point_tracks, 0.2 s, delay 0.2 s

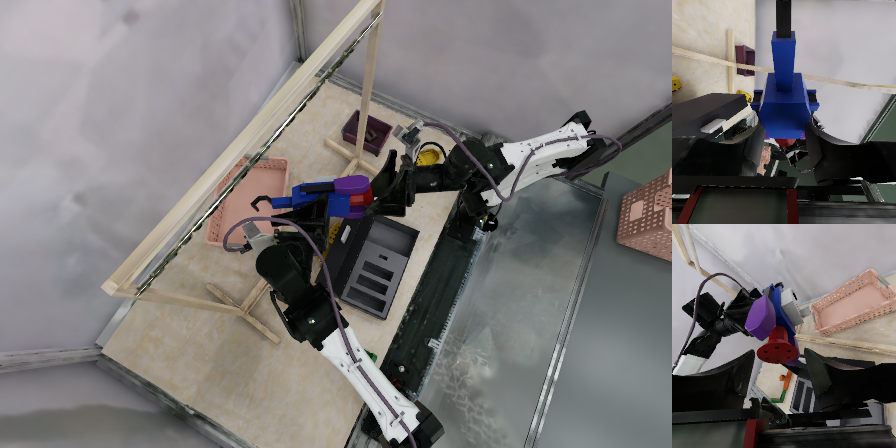R 69 -53 708, -100 7 -2, -5 -46 89, 82. L -30 -30 688, 6 -84 54, -2 -54 -84, 62. Camera 1007, 0 -31 -95
0: (424.9, 195.1, 0.711)
1: (372.1, 209.1, 0.663)
2: (365.5, 190.1, 0.753)
10: (316.1, 262.0, 0.623)
11: (320.3, 197.3, 0.654)
12: (322.6, 220.5, 0.722)

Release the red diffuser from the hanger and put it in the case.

0: (424.9, 193.8, 0.708)
1: (372.5, 206.8, 0.657)
2: (365.0, 188.0, 0.748)
10: (316.3, 262.2, 0.623)
11: (321.0, 203.6, 0.671)
12: (322.1, 215.3, 0.706)
